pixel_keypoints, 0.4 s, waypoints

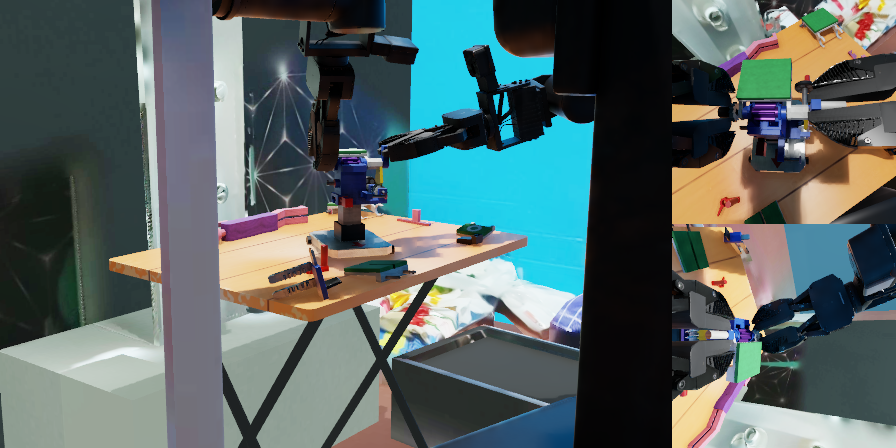R 85 -118 1378, -93 28 -22, -28 -21 94, 11. L -24 -103 1346, -11 86 50, 25 51 -82, 14. Camera 311, 0 -98 -20

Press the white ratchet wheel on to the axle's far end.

R619363499555393502550390495 L495301491487409502484399493
